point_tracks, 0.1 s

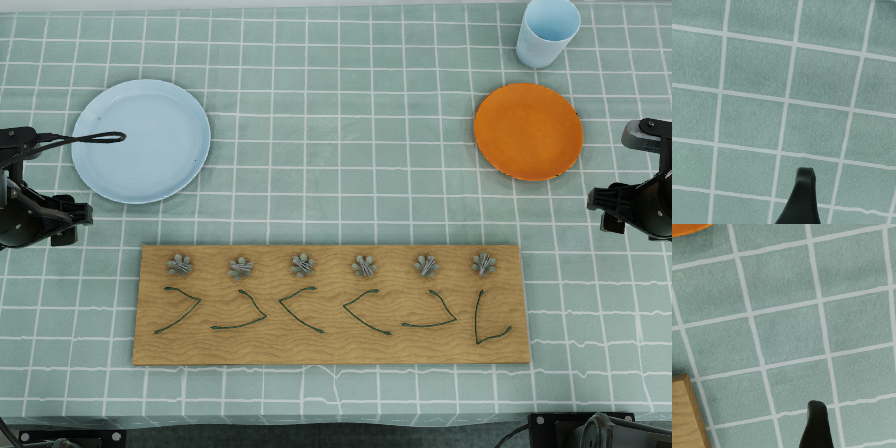R 343 1 800, 0 22 98, 98 19 -4, 49. L -330 10 782, -3 21 98, 99 -9 5, 51. Camera 847, 2 -34 -94
0: (681.3, 198.2, 0.683)
1: (601.3, 219.0, 0.801)
2: (660.7, 230.3, 0.798)
10: (-2.0, 208.0, 0.665)
11: (76.9, 230.2, 0.784)
12: (13.8, 236.0, 0.780)

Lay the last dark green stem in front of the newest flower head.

done
